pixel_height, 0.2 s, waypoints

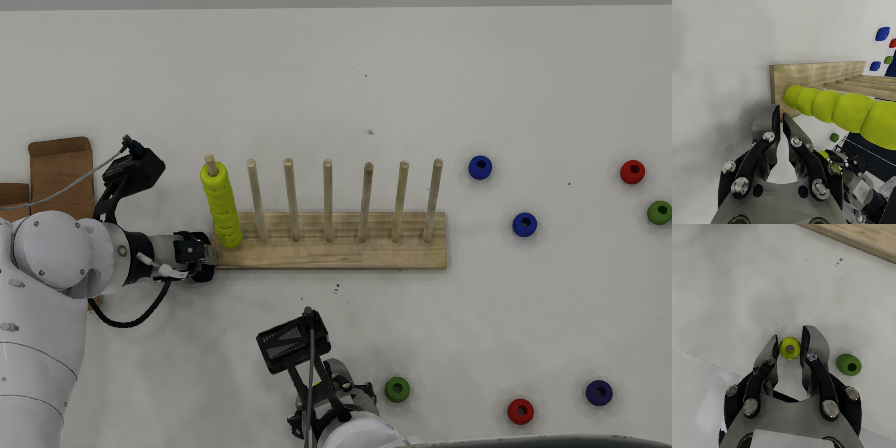R -17 1021 186, -23 82 53, 91 0 40, 28. L -146 1034 344, 62 74 26, 77 -64 -1, 0. Camera 1052, 0 94 35, 100 0 0

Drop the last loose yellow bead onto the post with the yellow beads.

R281326111501500501488 L211256018501499501500
